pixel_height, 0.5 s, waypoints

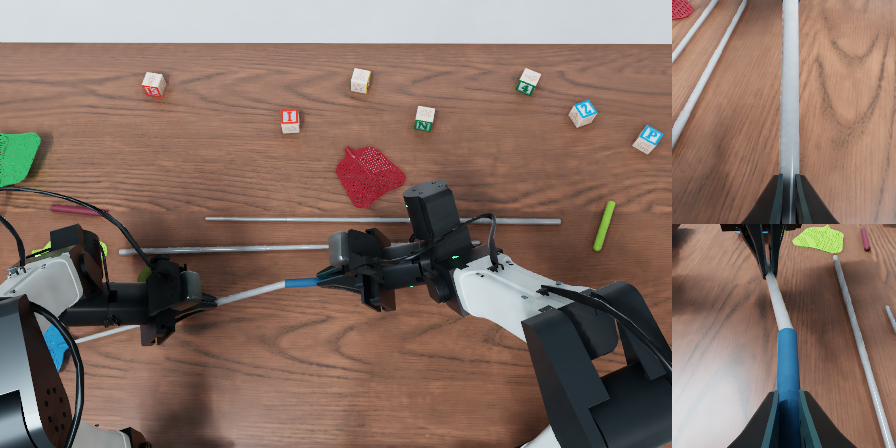R -27 779 261, -92 40 -2, -4 -4 100, 12. L -198 812 237, 81 56 16, 20 0 -98, 9. Camera 893, -2 91 41, 100 2 0

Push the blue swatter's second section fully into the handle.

R322274120501489486495 L208303082500500500495
